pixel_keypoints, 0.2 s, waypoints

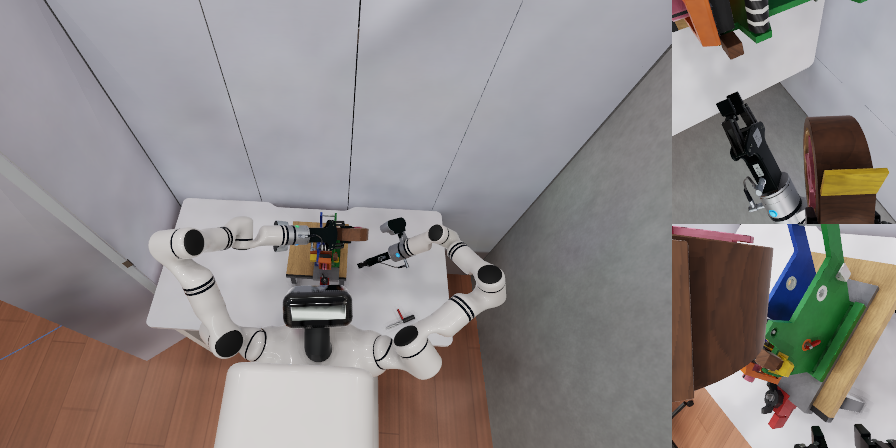R 101 142 1311, -66 33 67, 66 -16 73, 28. L 31 33 1152, 88 1 48, 3 -100 -5, 40. Camera 1465, 0 -48 -88

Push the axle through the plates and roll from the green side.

R554546500523563497533556503 L480495491511483504513493501
